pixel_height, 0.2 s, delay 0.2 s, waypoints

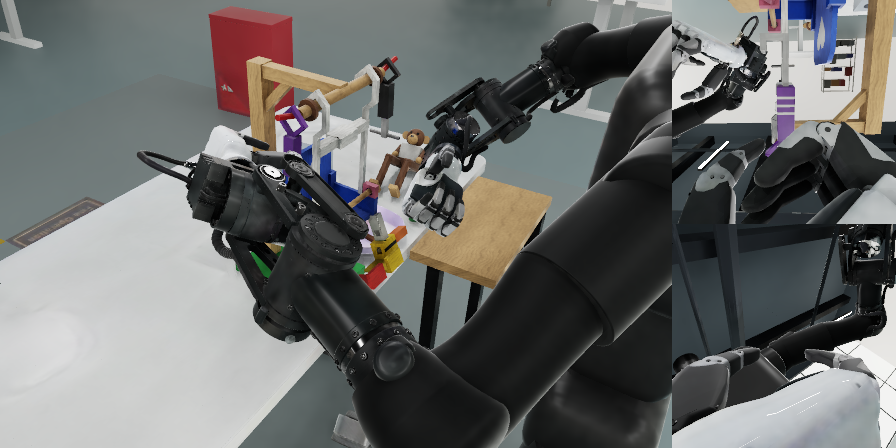R 137 405 721, -2 -67 -74, -48 66 -58, 40, tips -3 99 204, -6 162 211, -16 119 142, -33 121 143, -50 129 144. L -72 358 713, 57 12 81, -82 -3 57, 32, tips 40 104 199, 44 161 203, 41 120 137, 59 124 134, 77 131 132. Camera 686, 1 55 84, 100 -1 0

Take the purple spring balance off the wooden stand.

R436181281500500500496i500501500r500500500 L290144324499500499508t500502500i500500500
